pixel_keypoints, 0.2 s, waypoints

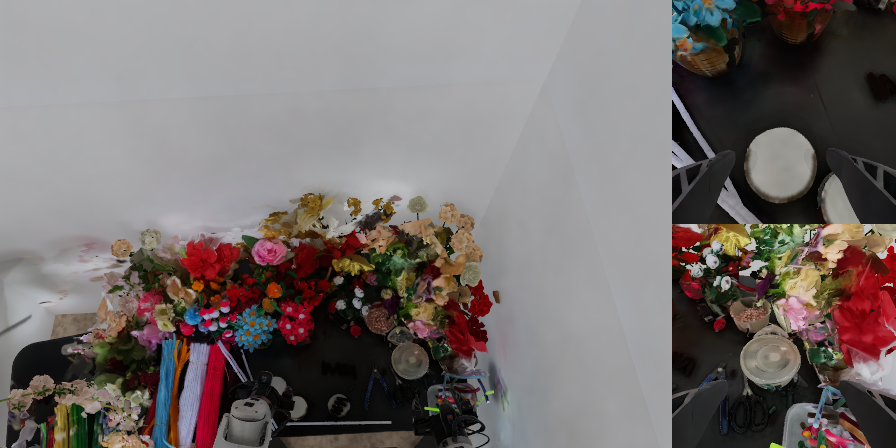R 235 416 1272, -12 -43 89, 98 -19 4, 82. L -165 432 1399, 15 -5 99, 98 17 -14, 69. Camera 1495, -2 -47 -88

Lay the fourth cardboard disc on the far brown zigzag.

L426771508456751507421739508
